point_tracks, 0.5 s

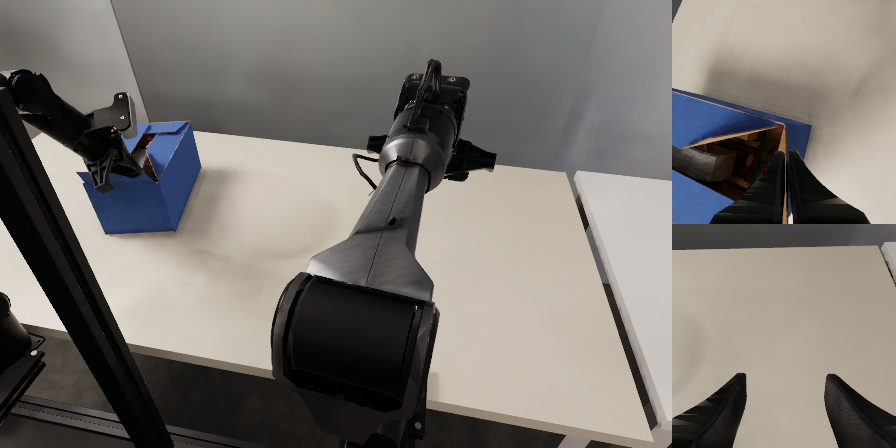R 136 -84 667, 20 12 97, 96 18 -22, 54. L -363 -97 822, 33 39 86, 27 83 -48, 3. Camera 630, 1 -77 -64
0: (429.6, 141.5, 0.551)
1: (404.7, 161.8, 0.676)
2: (456.1, 169.8, 0.659)
10: (78.1, 132.3, 0.719)
11: (133.1, 174.9, 0.817)
12: (132.3, 165.0, 0.828)

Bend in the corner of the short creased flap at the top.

0: (429.5, 141.6, 0.551)
1: (404.6, 161.8, 0.675)
2: (455.9, 169.8, 0.659)
10: (67.5, 147.0, 0.724)
11: (133.3, 178.2, 0.820)
12: (129.3, 171.8, 0.831)
